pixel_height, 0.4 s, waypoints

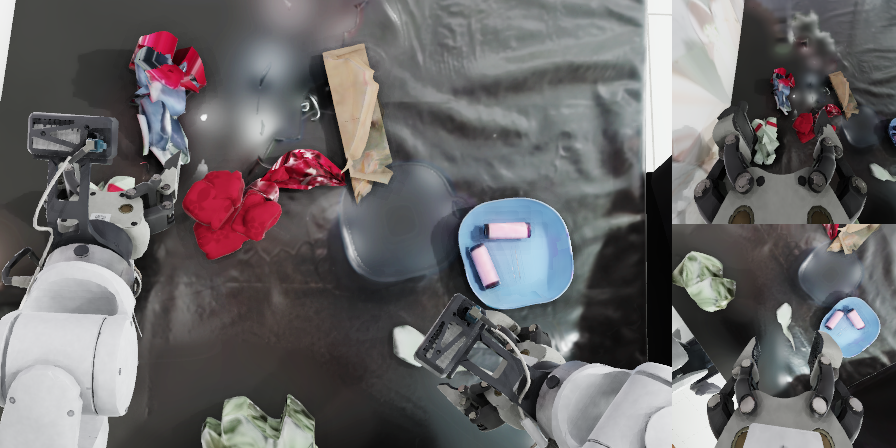R 130 1004 101, -48 81 33, 58 1 82, 70. L -197 910 279, 4 55 84, 100 0 -4, 83. Camera 1129, 0 97 23, 100 0 0

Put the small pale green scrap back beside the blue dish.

R474363126500500499502 L127159219500500500501
